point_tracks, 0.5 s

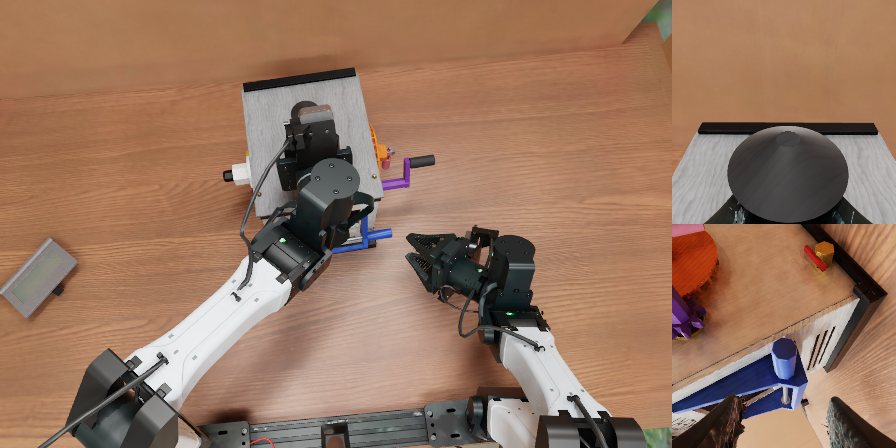R 134 43 853, -73 -39 55, 8 76 65, 36. L -42 -145 723, -16 -85 50, 99 -16 4, 30. Camera 947, -1 -34 -94
0: (474.8, 280.4, 0.787)
1: (413.5, 236.6, 0.835)
2: (412.9, 260.3, 0.872)
10: (319.0, 192.3, 0.663)
11: (324.3, 122.7, 0.724)
12: (290.6, 127.8, 0.722)

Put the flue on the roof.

0: (474.8, 280.5, 0.787)
1: (413.6, 236.9, 0.836)
2: (412.9, 260.2, 0.872)
10: (320.1, 194.6, 0.669)
11: (315.3, 126.6, 0.729)
12: (301.9, 128.7, 0.728)
